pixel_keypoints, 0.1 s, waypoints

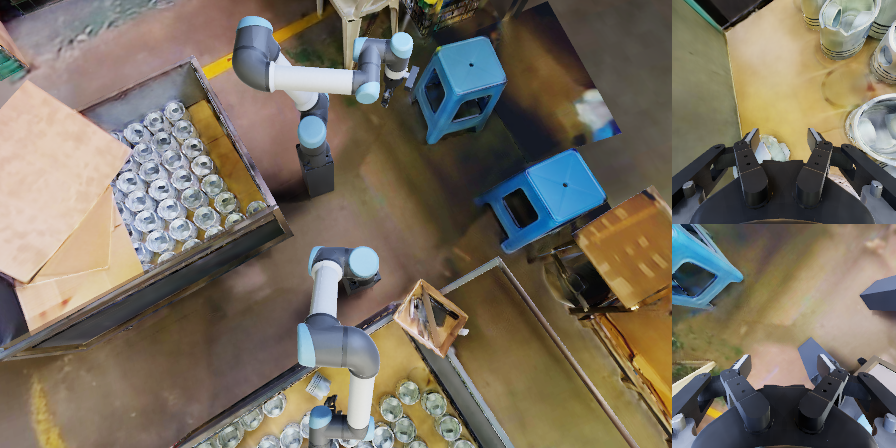R 209 -509 1491, -2 26 96, -37 89 -25, 85. L 4 744 1535, 26 -18 95, 27 96 11, 63. Camera 1809, 0 -25 -97

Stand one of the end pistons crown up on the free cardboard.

L472797526493778516477749522
